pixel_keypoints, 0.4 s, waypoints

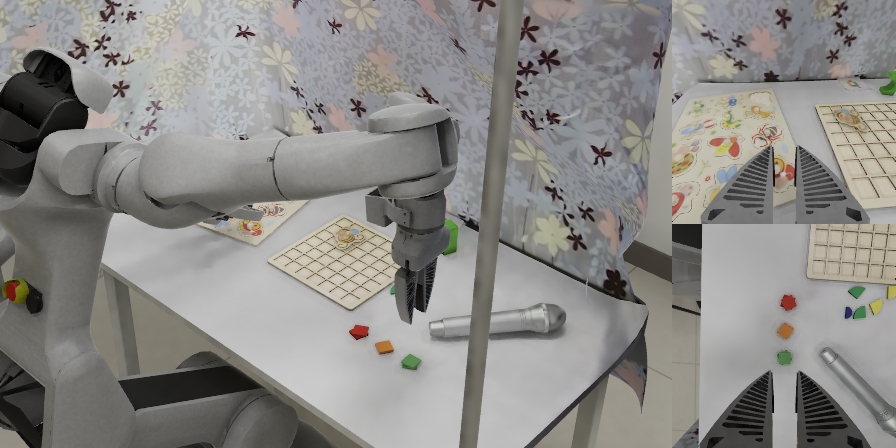R 129 141 1764, 0 82 57, 64 -44 64, 31. L -168 -26 2122, 60 15 79, 68 42 -60, 28. Camera 1235, 0 -82 -57

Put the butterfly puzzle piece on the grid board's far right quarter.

R580539500569637501585617499 L366471502416495502399479503
